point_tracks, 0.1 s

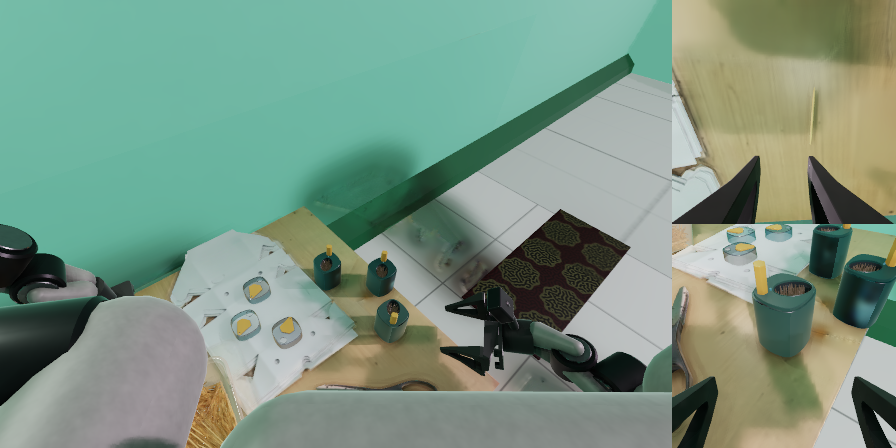R 213 197 624, -89 4 46, 32 -68 66, 85. L -381 200 600, 3 72 69, -84 40 -38, 30. Base. Camera 653, 0 -69 -72
0: (522.4, 336.4, 0.568)
1: (446.5, 355.0, 0.589)
2: (451.7, 305.3, 0.658)
10: (89.0, 296.9, 0.516)
11: (110.1, 341.8, 0.590)
12: (139.8, 327.4, 0.609)
base: (0.000, 0.000, 0.000)

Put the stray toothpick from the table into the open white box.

0: (522.4, 336.5, 0.568)
1: (446.5, 355.2, 0.589)
2: (451.7, 305.1, 0.659)
10: (82.2, 302.9, 0.511)
11: (104.5, 347.8, 0.585)
12: (134.7, 333.1, 0.603)
